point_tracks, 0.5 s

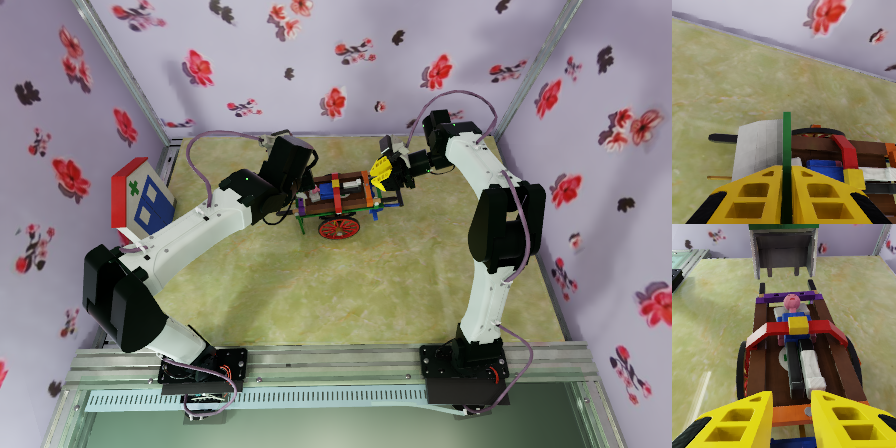R 98 -117 816, -90 25 35, -4 -86 50, 22. L -96 -124 770, 6 -37 93, 96 -23 -15, 5. Camera 847, 0 -50 -86
0: (423.8, 161.9, 0.774)
1: (376.5, 183.8, 0.806)
2: (374.8, 170.4, 0.827)
10: (284.7, 184.5, 0.659)
11: (300.3, 170.0, 0.768)
12: (290.3, 172.6, 0.772)

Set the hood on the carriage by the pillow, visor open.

0: (423.8, 161.9, 0.774)
1: (376.4, 183.8, 0.805)
2: (374.7, 170.4, 0.826)
10: (289.1, 183.8, 0.669)
11: (304.1, 169.1, 0.777)
12: (296.2, 171.2, 0.781)
